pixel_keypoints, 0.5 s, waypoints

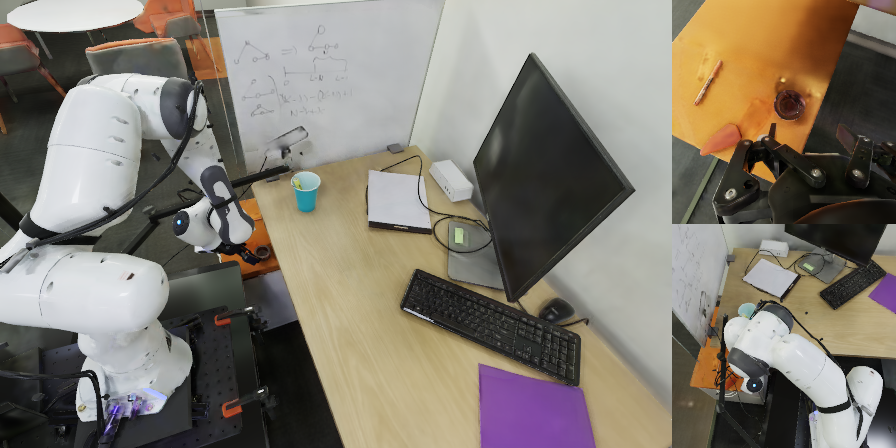R -303 105 1178, 34 31 89, 71 54 -45, 88. Camera 821, 4 -67 -74

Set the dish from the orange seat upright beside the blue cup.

R398537542413530535430551542
